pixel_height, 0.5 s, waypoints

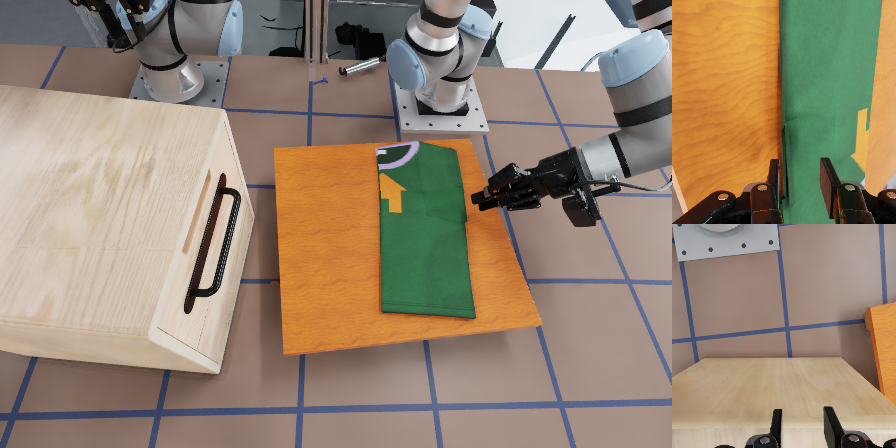R -263 305 461, 0 100 0, 100 0 -5, 31. L 322 562 372, -69 72 4, -72 -69 3, 32. Camera 713, 6 87 48, 100 -6 0

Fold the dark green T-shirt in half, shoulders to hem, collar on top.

R127028408500500500499 L476175188486528440499
